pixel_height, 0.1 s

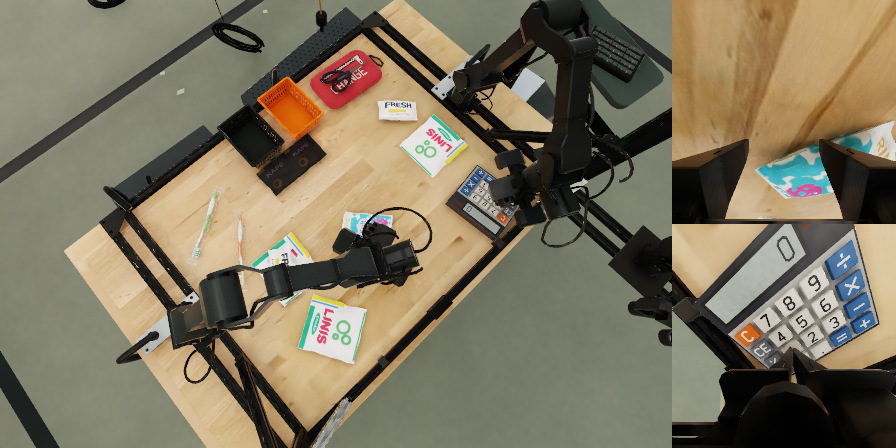R 441 850 289, 1 100 1, -21 -1 98, 0. L 97 869 150, 19 91 37, -88 -1 48, 58. Camera 888, 0 97 25, 100 0 0

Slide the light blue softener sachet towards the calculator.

R506197039500500500500 L383234020503509498501
